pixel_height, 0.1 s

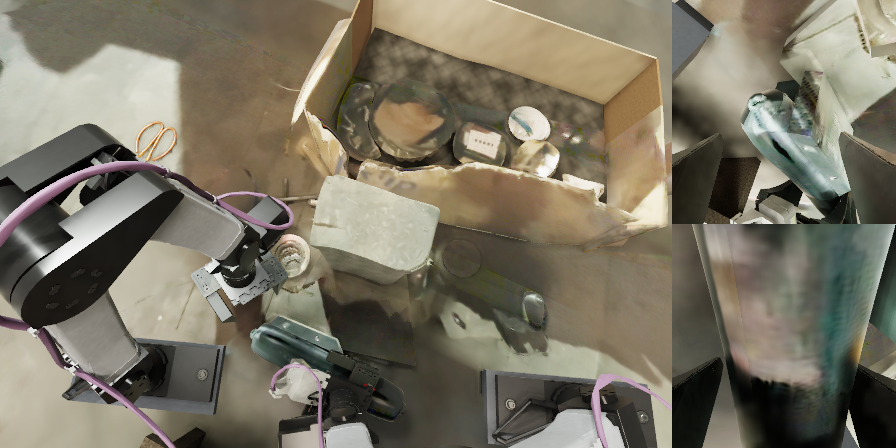R 2 806 -108, -10 93 34, 42 -27 86, 87. L -188 718 49, -19 97 -17, 77 25 58, 87. Camera 885, -4 96 27, 100 4 0

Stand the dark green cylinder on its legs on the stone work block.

R355382079500499499500 L253301167500500500500
